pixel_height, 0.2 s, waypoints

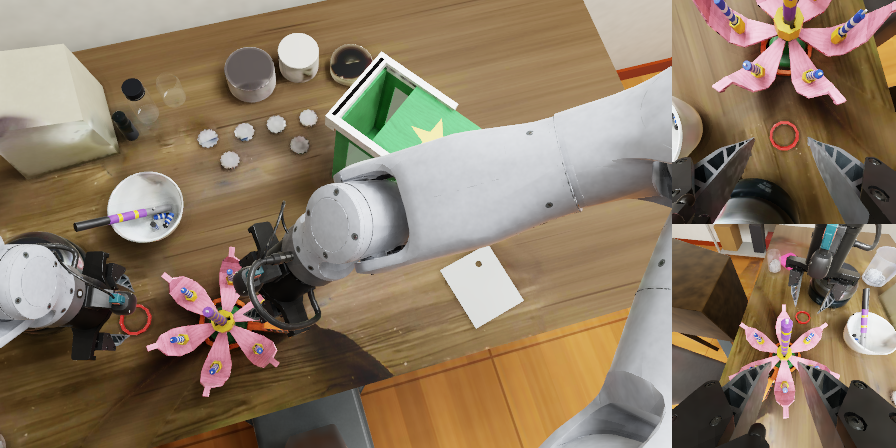R -92 711 101, -57 80 -20, -37 -3 93, 29. L -283 812 96, 20 98 1, -1 1 -100, 63. Camera 870, 4 96 28, 100 -4 0

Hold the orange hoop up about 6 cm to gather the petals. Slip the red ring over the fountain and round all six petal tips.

R280311128496522512501 L125315051499501501501
